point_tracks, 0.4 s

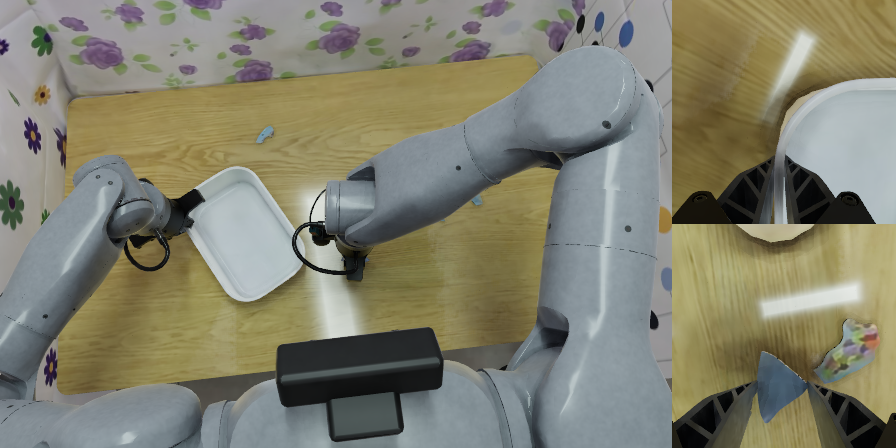R 33 54 928, 0 29 96, 2 -96 29, 34. L -277 12 933, 10 19 98, 81 -59 3, 5. Camera 960, 0 -27 -96
0: (356.0, 235.3, 0.813)
1: (353.6, 266.6, 0.920)
2: (353.9, 238.8, 0.936)
10: (160.7, 217.0, 0.816)
11: (194.7, 226.2, 0.934)
12: (183.7, 234.0, 0.933)

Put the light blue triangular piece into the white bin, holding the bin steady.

0: (329.6, 221.4, 0.779)
1: (328.5, 252.4, 0.888)
2: (331.6, 227.0, 0.901)
10: (160.5, 217.2, 0.816)
11: (193.2, 227.3, 0.934)
12: (184.5, 233.5, 0.933)
